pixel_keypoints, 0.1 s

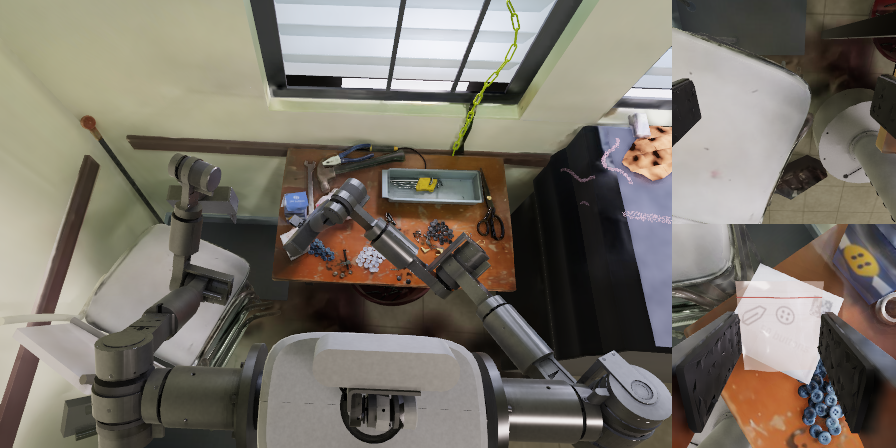R -118 38 1219, -37 21 91, 58 -71 40, 41. L -356 -17 1202, 0 36 93, 100 2 -1, 94. Camera 1251, 0 -39 -92

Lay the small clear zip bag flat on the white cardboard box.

R474508504455529505466510502 L370466500
